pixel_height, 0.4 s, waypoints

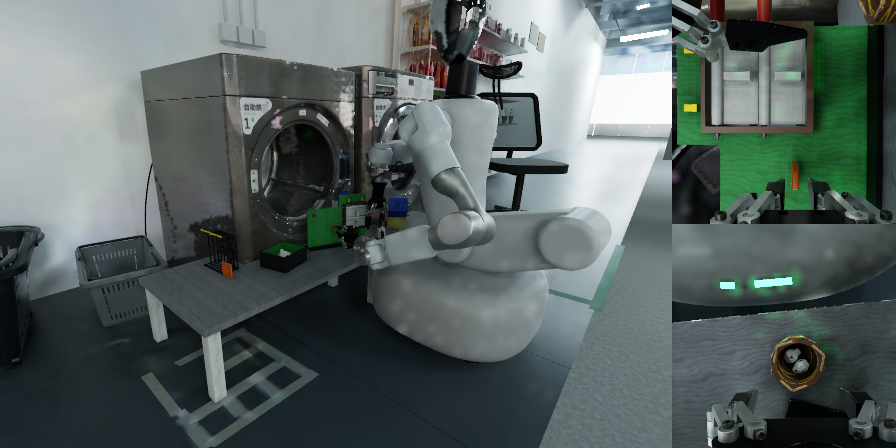R 165 434 1410, -7 100 1, -74 -5 -67, 78. L 10 435 1354, -43 0 90, 1 100 1, 22. Camera 758, 0 29 96, 100 -1 0

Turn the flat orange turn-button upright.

R374226324500500500501 L336228324501500500501
